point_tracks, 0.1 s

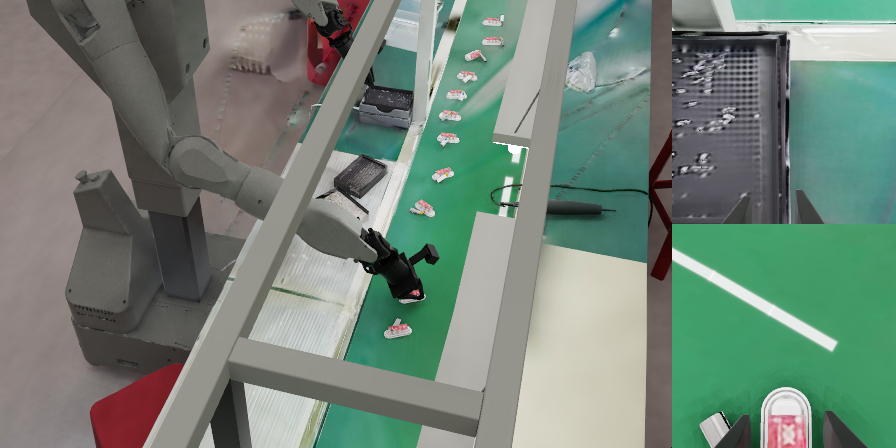R 195 161 2003, 56 50 67, 24 67 -70, 33. L 100 -414 2422, 55 70 45, -27 66 -70, 19. Base. Head 0 58. Camera 1517, 0 -72 -69
0: (391.7, 268.0, 1.923)
1: (414.0, 283.2, 2.021)
2: (420.7, 299.3, 1.984)
10: (347.7, 48.1, 2.368)
11: (368.7, 84.6, 2.409)
12: (371.9, 77.3, 2.436)
base: (0.000, 0.000, 0.000)
head: (0.000, 1.011)

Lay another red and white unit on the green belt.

0: (392.2, 265.9, 1.923)
1: (414.2, 281.2, 2.022)
2: (421.0, 297.5, 1.984)
10: (347.7, 48.1, 2.368)
11: (368.7, 84.8, 2.408)
12: (371.9, 77.3, 2.436)
